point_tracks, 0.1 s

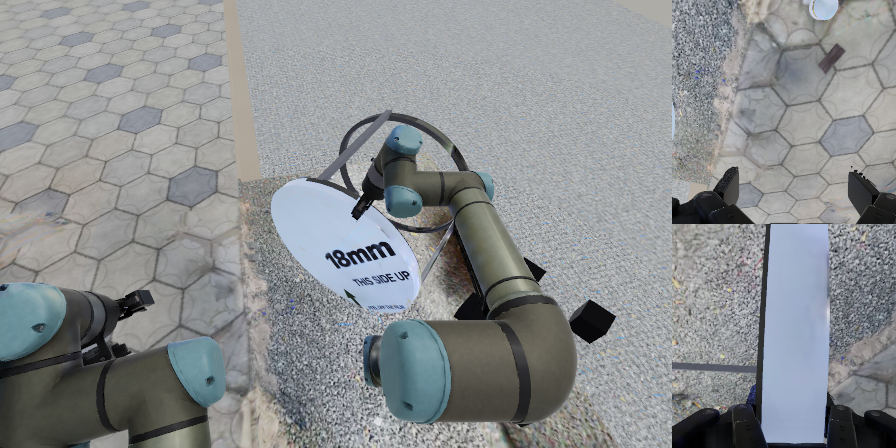R 72 -39 992, -26 46 85, -54 66 -53, 47. L -408 174 625, -27 25 93, -84 41 -36, 88. Camera 1321, 0 -63 -77
0: (374.9, 188.0, 0.890)
1: (366.0, 203.6, 1.009)
2: (354.6, 218.0, 0.974)
10: (90.1, 318.3, 0.514)
11: (84.0, 333.3, 0.605)
12: (146.2, 303.5, 0.644)

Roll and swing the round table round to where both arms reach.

0: (372.3, 186.4, 0.893)
1: (360.6, 206.9, 1.001)
2: (356.1, 212.5, 0.987)
